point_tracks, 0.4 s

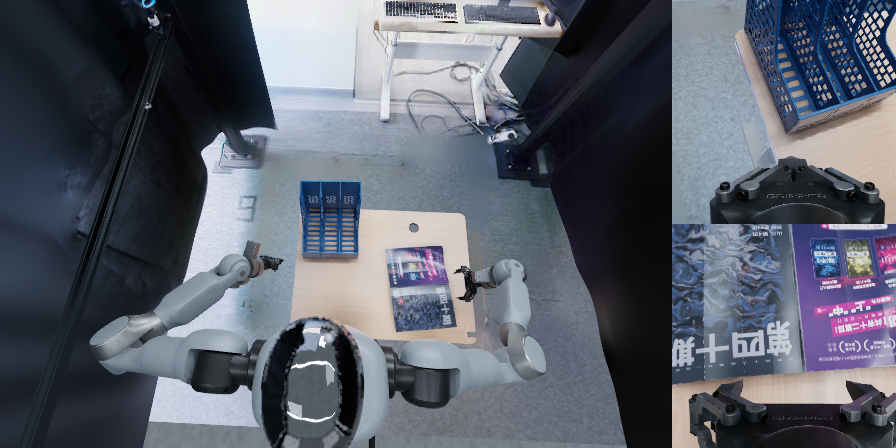R 513 268 1402, -32 31 90, 1 -95 32, 102. L -217 146 1308, 37 0 93, 89 27 -35, 0. Camera 1456, 0 -35 -94
0: (474.1, 281.8, 1.294)
1: (456.2, 300.2, 1.382)
2: (453.0, 271.9, 1.422)
10: (265.2, 263.5, 1.196)
11: (284.3, 260.9, 1.304)
12: (280.2, 259.4, 1.311)

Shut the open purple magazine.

0: (474.9, 280.7, 1.304)
1: (459.0, 300.3, 1.389)
2: (453.6, 272.3, 1.432)
10: (267.3, 265.5, 1.192)
11: (286.6, 263.7, 1.299)
12: (282.5, 262.1, 1.307)
